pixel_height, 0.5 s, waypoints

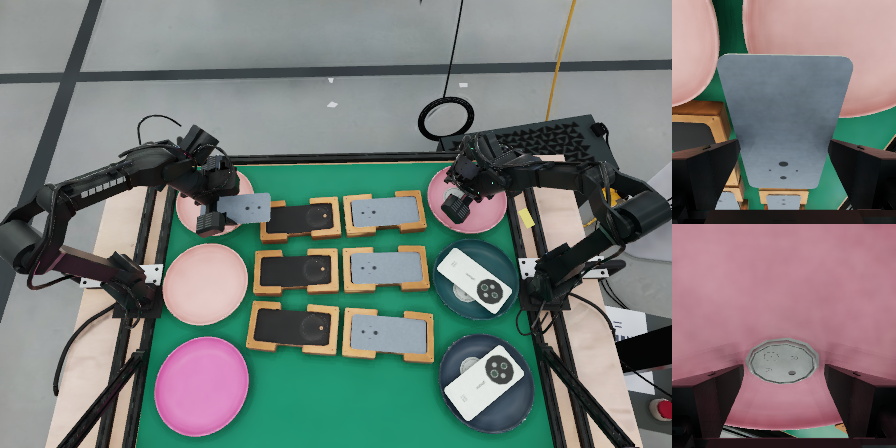R 289 972 533, -32 91 27, -64 0 -77, 66. L -258 887 459, 42 91 2, -7 1 100, 73. Camera 989, -2 91 42, 100 2 0

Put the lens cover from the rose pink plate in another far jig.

R456196018500500500459 L232208102500500500460
